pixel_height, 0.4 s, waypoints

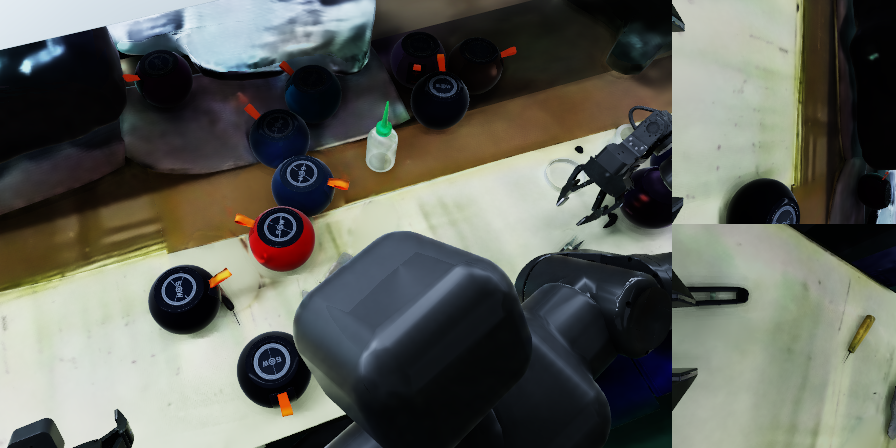R 467 938 570, -47 83 -30, -59 -4 81, 46. L -378 863 153, -33 58 74, 92 2 39, 107. Camera 1020, 0 87 50, 100 0 0

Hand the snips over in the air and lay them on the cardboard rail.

R583225061500488496499
